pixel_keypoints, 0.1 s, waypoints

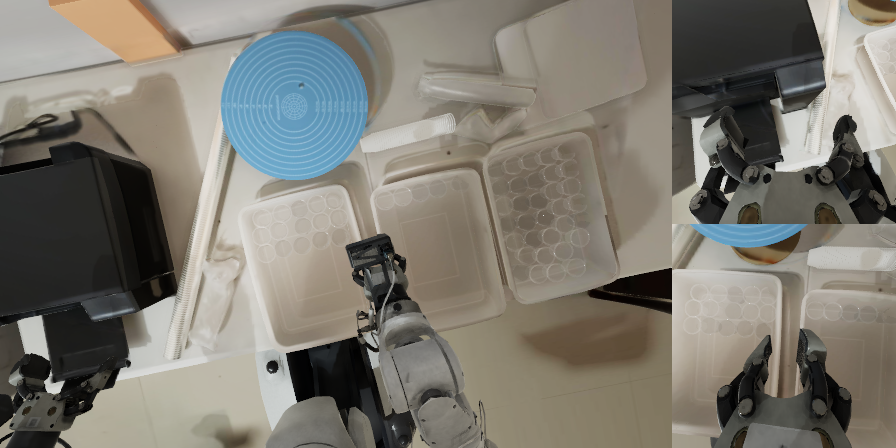R 67 41 578, -21 -69 69, 95 -30 -1, 35. L -461 231 521, 2 -82 58, 100 3 0, 120. Camera 710, 0 4 -100

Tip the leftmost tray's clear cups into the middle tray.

R549610533519541531542531532
